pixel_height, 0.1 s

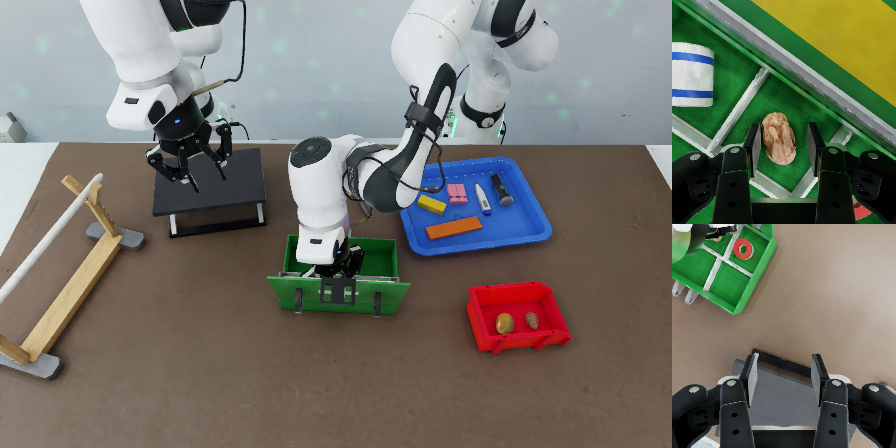R -216 575 524, 17 98 -7, -88 12 -46, 46. L 11 828 442, 13 97 -21, -84 0 -54, 39. Camera 847, 1 80 60, 100 -1 0

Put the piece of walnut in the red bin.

R208179272500500500501 L339291019501500499501
